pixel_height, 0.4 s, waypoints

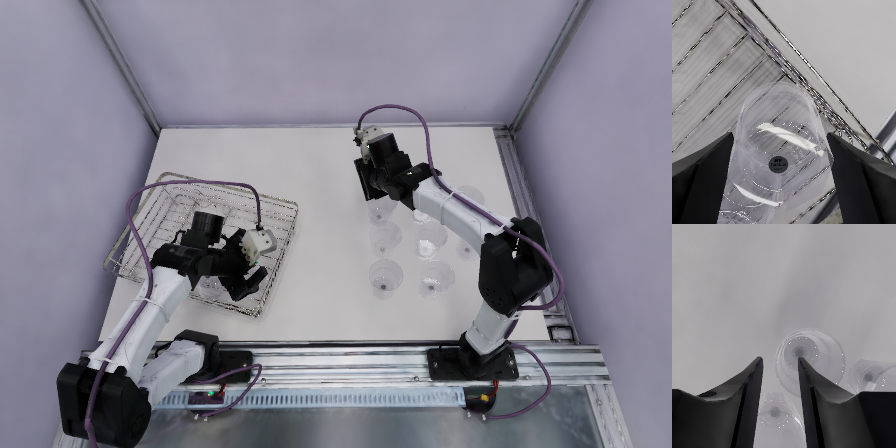R 81 796 582, -28 69 67, 91 -3 41, 30. L -209 848 363, 49 81 31, 49 4 -87, 73. Camera 960, -1 86 51, 100 1 0

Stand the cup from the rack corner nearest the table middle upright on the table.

R368176199503513531514 L238236253554496487459
